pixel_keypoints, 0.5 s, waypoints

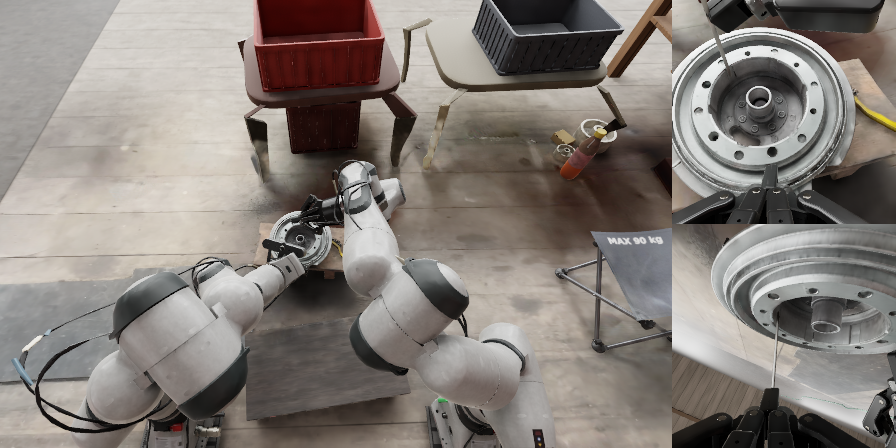R -127 -11 1150, -88 23 42, 16 97 -21, 3. L -130 122 1165, 21 -12 97, 95 26 -17, 0. Camera 1177, 1 -55 -84

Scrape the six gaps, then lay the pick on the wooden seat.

R493477485460488484459494486 L446572503464560502455557504
